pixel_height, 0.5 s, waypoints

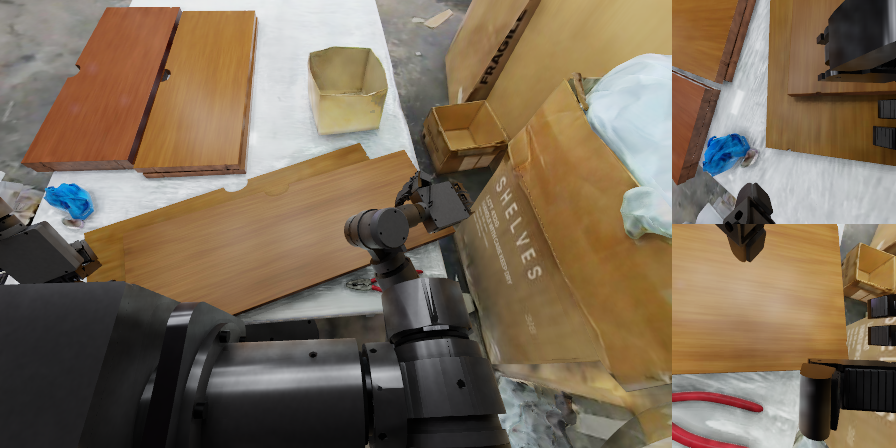R 245 638 365, -20 93 31, -96 -25 11, 123, tips -60 -28 152, -102 -168 146, -78 -189 142, -6 -90 64. L -599 619 219, -47 66 58, 65 71 -28, 129, tips -62 47 147, -95 192 126, -74 219 119, -11 105 33. Camera 758, 2 90 44, 100 -2 0

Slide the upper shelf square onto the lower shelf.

R433210106478492509501t500500500i499499500m500499500r500500500 L067256139t500500500i500499500m500500500r500500500
